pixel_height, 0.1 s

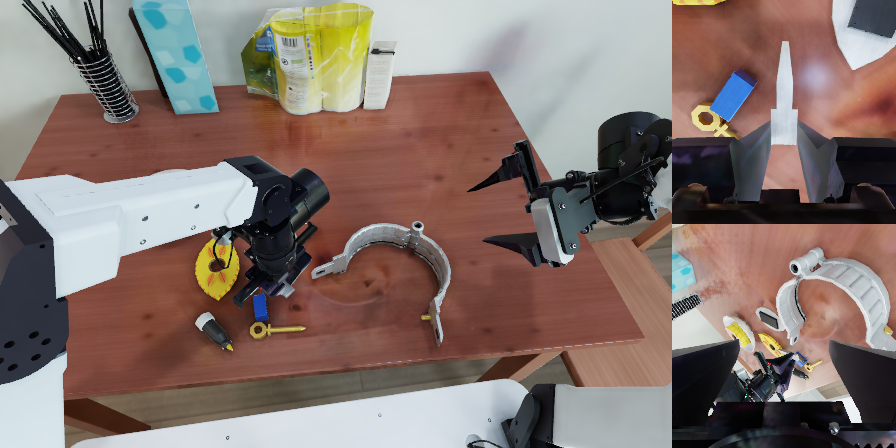R 212 431 337, -66 67 34, 34 67 -66, 74. L -86 572 296, 0 100 1, 64 0 77, 19. Camera 623, 0 80 60, 100 0 0

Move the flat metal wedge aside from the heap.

R484214191500500500499 L285288040500499500481
